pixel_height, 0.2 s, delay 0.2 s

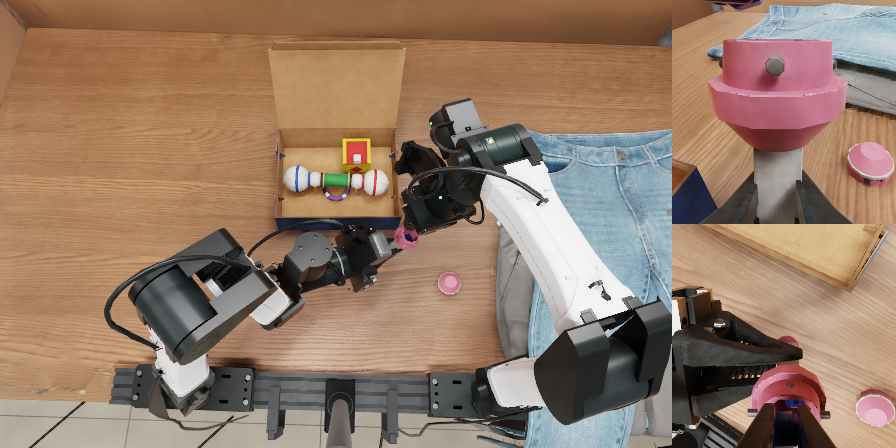R 120 733 262, -34 94 -2, 87 32 37, 11. L 100 812 245, 91 24 35, 35 5 -94, 16. Camera 910, 0 94 33, 100 0 0

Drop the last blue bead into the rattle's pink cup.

R413229166495502499497 L395247097500500500484
